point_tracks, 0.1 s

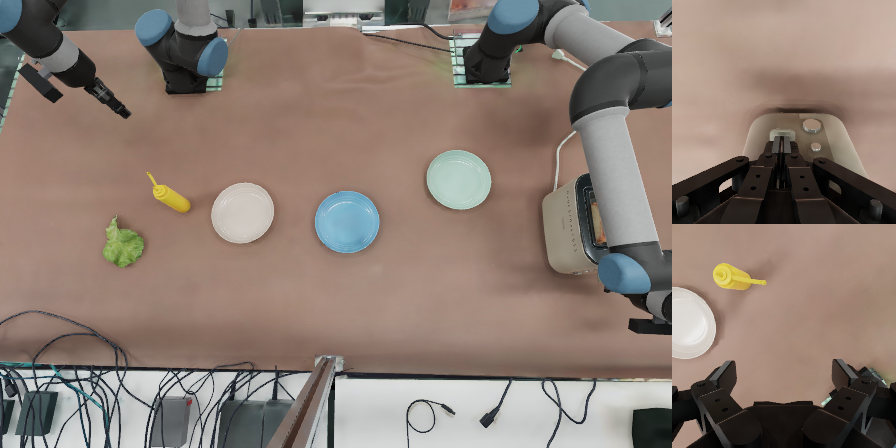R -538 -292 823, 6 26 96, -75 -63 21, 85. L 721 147 890, 6 -13 99, -100 -3 5, 1. Camera 1046, -4 -25 -97
0: (75.3, 69.6, 0.708)
1: (128.2, 116.1, 0.812)
2: (101.9, 92.3, 0.835)
10: (649.6, 295.3, 0.771)
11: (606.0, 279.8, 0.891)
12: (614.5, 280.2, 0.890)

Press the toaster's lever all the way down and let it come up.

0: (75.3, 69.6, 0.708)
1: (128.2, 116.1, 0.812)
2: (102.0, 92.3, 0.835)
10: (660.3, 294.4, 0.744)
11: (614.2, 278.8, 0.864)
12: (622.4, 279.2, 0.863)
